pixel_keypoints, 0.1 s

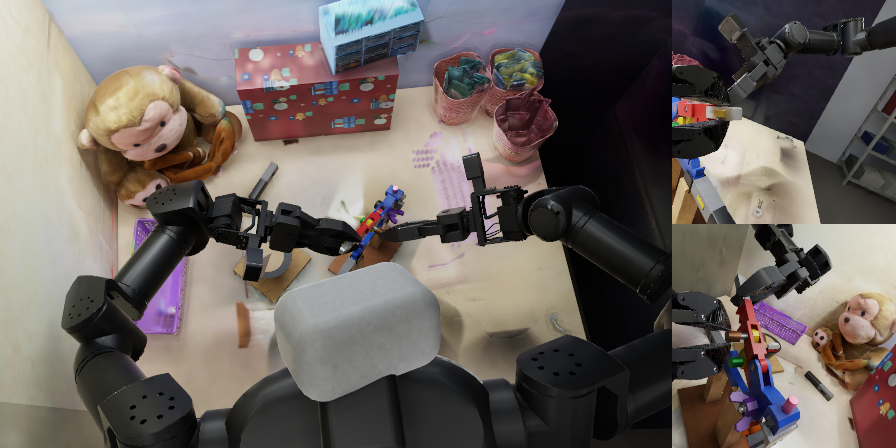R 101 21 1129, -91 14 39, 37 -18 91, 13. L 36 36 1092, 96 21 18, -28 68 67, 16. Camera 1266, -2 -35 -93

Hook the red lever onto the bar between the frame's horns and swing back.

R608503500547516505550513495 L459509500515535498521520502
